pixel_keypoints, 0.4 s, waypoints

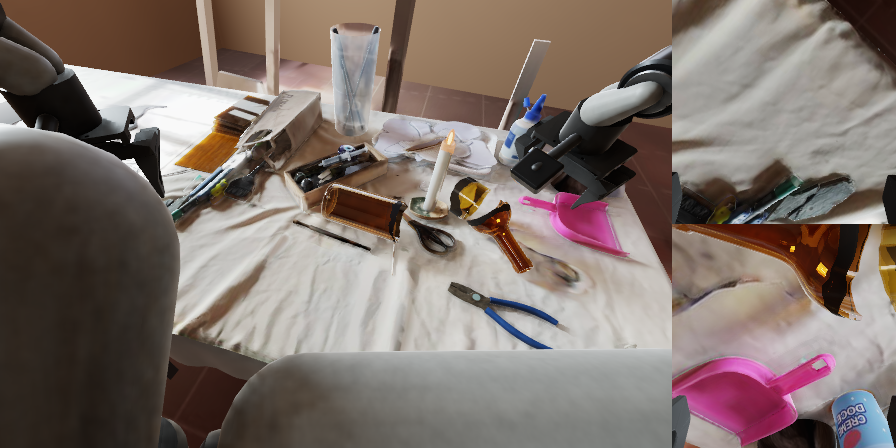R 336 -63 471, 13 53 84, -52 -69 51, 89. L -261 -33 360, 1 70 71, -94 25 -23, 89. Base. Camera 428, 0 -70 -72

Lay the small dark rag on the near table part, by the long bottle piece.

R799335589779445597712392566 L215309501233474502330445499 B500500500
